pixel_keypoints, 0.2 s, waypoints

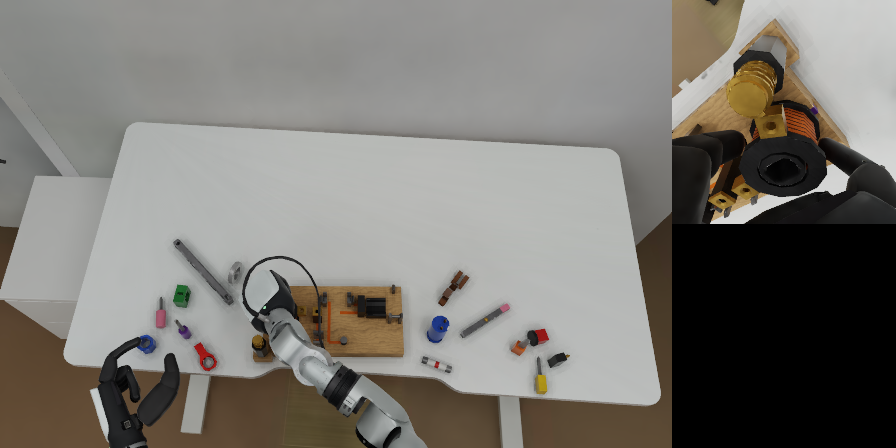R -117 182 1166, 18 31 93, -77 -55 33, 56, tips -9 73 196, -14 149 199, -17 98 120, -37 101 116, -58 103 121. L -314 217 1002, 39 -83 40, -91 -41 5, 49, tips -6 70 202, -4 135 206, 5 92 124, 26 97 121, 46 101 126. Camera 1193, 0 -45 -89

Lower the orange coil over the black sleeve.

R424620504450643509438628497t500499500 L278791500300678500334702500t500499500i500501500
